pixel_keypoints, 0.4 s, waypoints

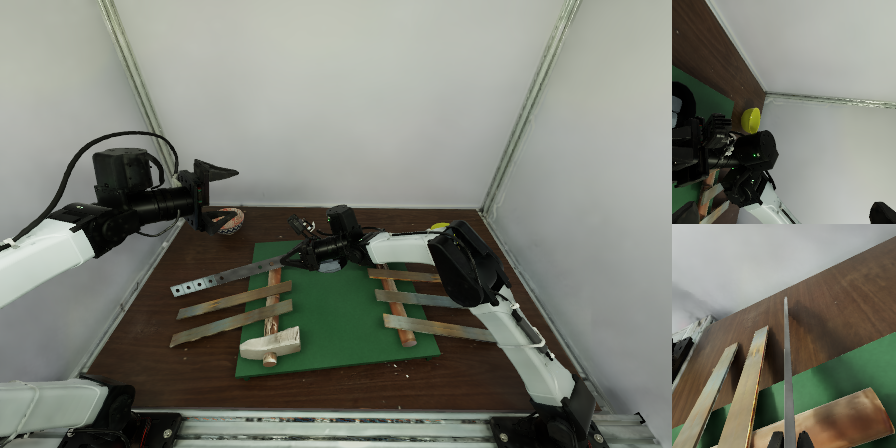R -133 95 762, -96 27 9, 3 -24 97, 5. L -220 -63 607, 70 -22 68, 19 -86 -48, 88. Camera 665, 1 -77 -63

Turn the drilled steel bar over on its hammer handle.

R493523476449544487449535464 L334470501397417499396491503
